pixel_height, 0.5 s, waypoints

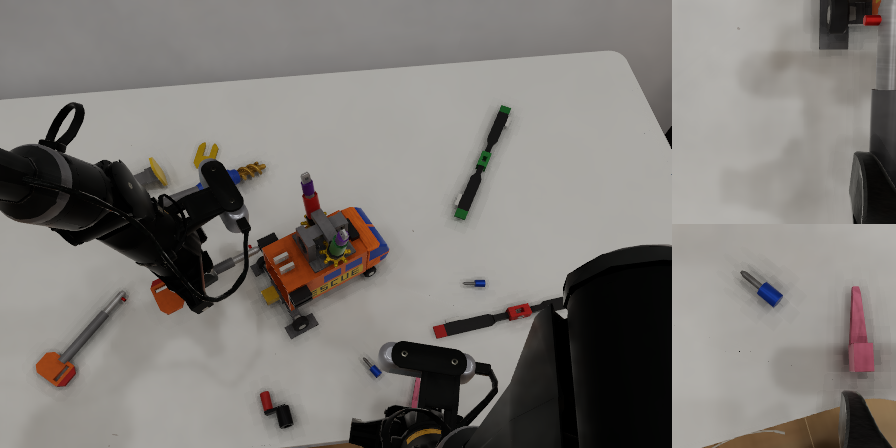R 89 662 145, 5 90 43, 99 2 -16, 27. L -158 641 317, 22 96 15, 51 1 -86, 12. Camera 718, 0 86 51, 100 0 0

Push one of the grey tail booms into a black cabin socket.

R418424056499499500499 L210269077500499501489
